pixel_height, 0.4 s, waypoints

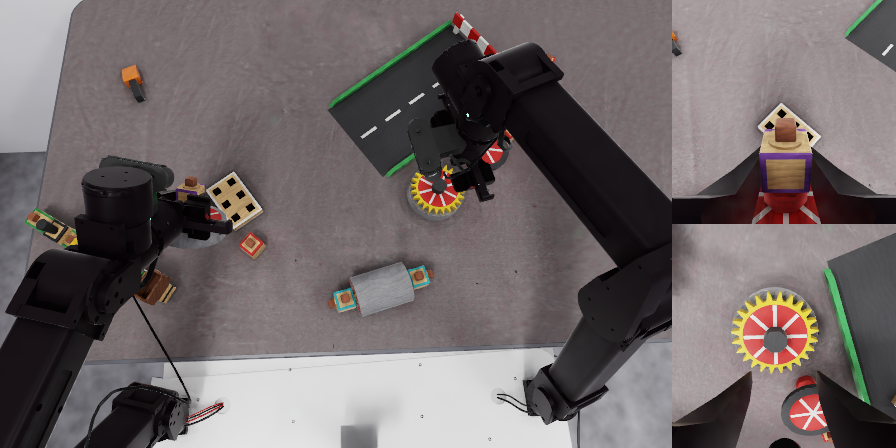R 189 637 297, 1 100 4, -26 -4 97, 49. L -209 580 220, 12 74 66, 98 0 -18, 31. Camera 765, 0 95 30, 100 0 0

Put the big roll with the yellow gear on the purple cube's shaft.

R449174109495500501499 L191195188502500501469
